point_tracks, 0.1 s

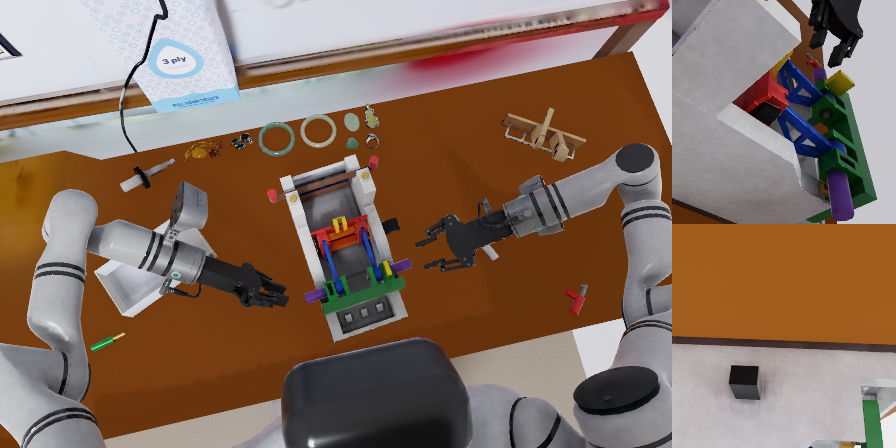R 153 48 856, -85 38 36, 34 92 -18, 33. L -95 113 843, 83 35 42, 23 47 -85, 24. Camera 975, 0 -25 -97
0: (500.2, 225.1, 0.813)
1: (423.6, 238.0, 0.861)
2: (435.6, 268.3, 0.851)
10: (207.4, 270.3, 0.792)
11: (279.2, 302.1, 0.824)
12: (275.5, 286.0, 0.862)

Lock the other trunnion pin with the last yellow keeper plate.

0: (524.0, 215.9, 0.809)
1: (451.6, 227.8, 0.885)
2: (465.2, 258.8, 0.877)
10: (207.5, 270.3, 0.792)
11: (279.3, 302.1, 0.824)
12: (275.5, 286.0, 0.862)
